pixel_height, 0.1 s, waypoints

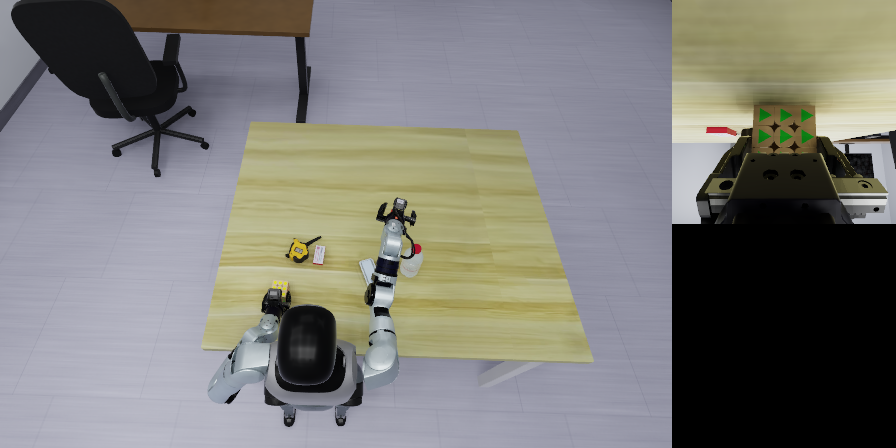R 214 952 662, 30 44 85, -94 0 33, 80. L -164 1128 450, 6 51 86, -100 0 7, 51. Camera 1160, 1 84 54, 100 -2 0

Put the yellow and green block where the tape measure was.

R399209207500500500500 L279293032500500500529
